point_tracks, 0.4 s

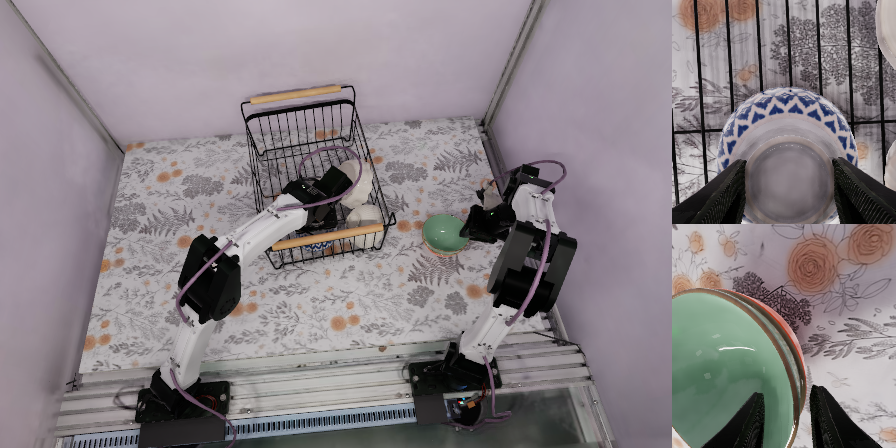R 332 26 1030, -34 33 88, 92 30 24, 24. L -56 -12 1049, -7 9 99, 98 -15 8, 49. Camera 1000, -2 -49 -87
0: (501.5, 217.8, 0.925)
1: (460.8, 231.9, 1.025)
2: (475.5, 237.0, 1.035)
10: (314.7, 214.1, 0.929)
11: (327.4, 217.4, 1.051)
12: (300.6, 221.5, 1.046)

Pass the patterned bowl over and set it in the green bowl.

0: (500.7, 213.6, 0.839)
1: (449.9, 215.5, 0.937)
2: (472.2, 225.3, 0.959)
10: (310.7, 206.1, 0.902)
11: (317.4, 212.8, 1.022)
12: (307.0, 214.7, 1.020)
